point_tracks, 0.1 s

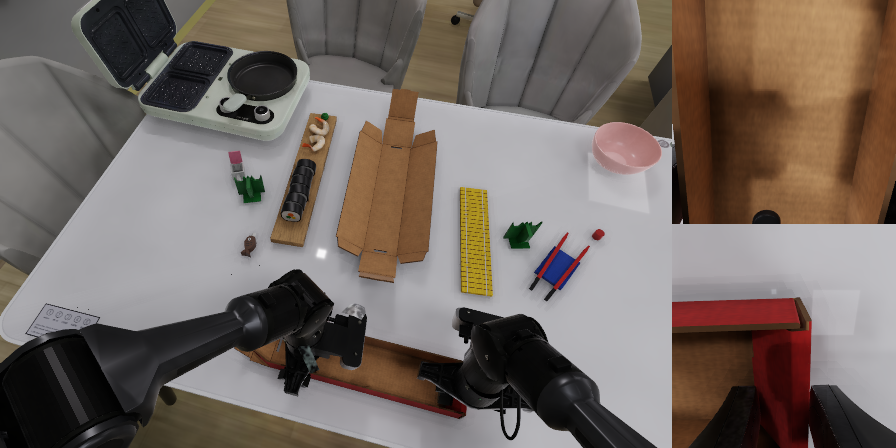R 184 261 630, 0 59 81, 96 22 -16, 24. L -44 206 680, 0 55 84, -25 81 -53, 79. Camera 695, 0 -55 -83
0: (480.8, 373.3, 0.533)
1: (443.7, 393.4, 0.633)
2: (472.9, 401.6, 0.627)
10: (304.3, 324.7, 0.580)
11: (300.3, 380.9, 0.654)
12: (317.5, 322.0, 0.707)

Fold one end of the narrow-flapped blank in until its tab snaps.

0: (481.3, 368.6, 0.536)
1: (443.9, 385.3, 0.639)
2: (472.5, 393.3, 0.633)
10: (302.8, 325.5, 0.579)
11: (298.7, 380.3, 0.655)
12: (316.8, 323.5, 0.705)
